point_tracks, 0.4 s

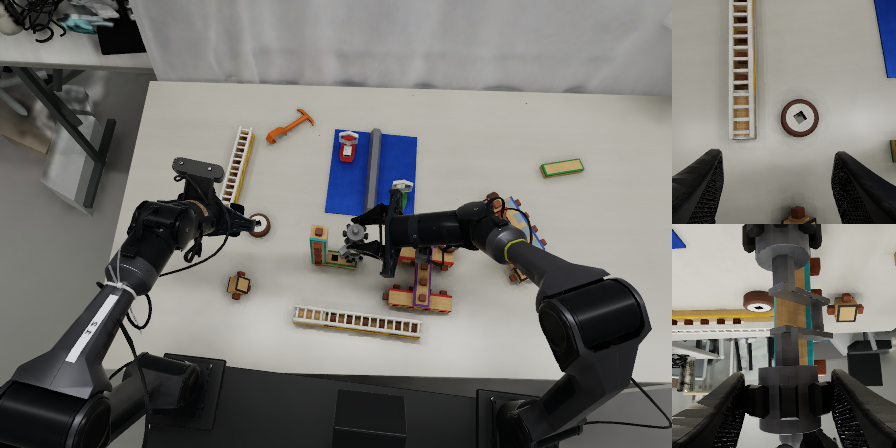R 41 21 865, -85 8 52, -15 91 -38, 48. L -208 -22 833, 9 -11 99, 98 21 -6, 62. Camera 950, 2 -39 -92
0: (418.4, 230.4, 0.802)
1: (360.1, 218.8, 0.878)
2: (355.4, 252.3, 0.852)
10: (194.1, 217.8, 0.714)
11: (242.3, 216.2, 0.831)
12: (198.2, 206.8, 0.836)

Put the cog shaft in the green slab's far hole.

0: (417.5, 232.1, 0.803)
1: (357.0, 231.0, 0.868)
2: (355.3, 243.1, 0.858)
10: (194.3, 217.8, 0.714)
11: (242.5, 216.2, 0.831)
12: (198.1, 206.8, 0.836)
